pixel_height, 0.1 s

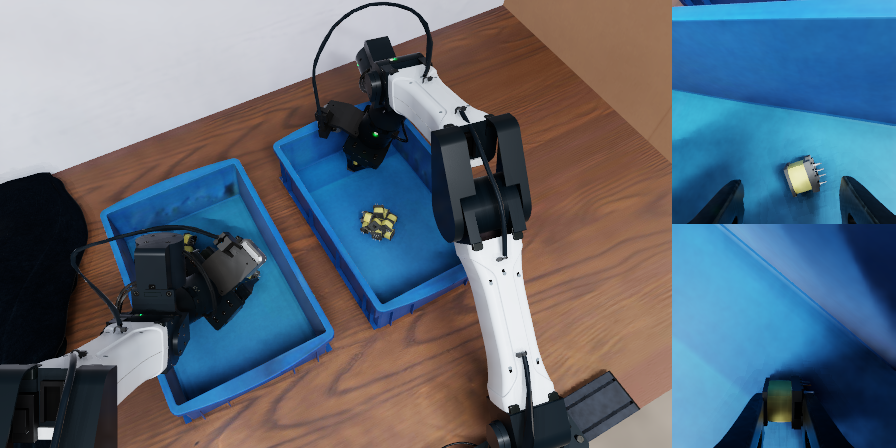R 31 803 636, -31 94 12, 39 1 92, 15. L -149 778 403, 42 62 67, 68 27 -68, 46. Camera 834, 0 85 53, 100 0 0

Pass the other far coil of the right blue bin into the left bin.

R361156055490507503494 L240271059501500499501
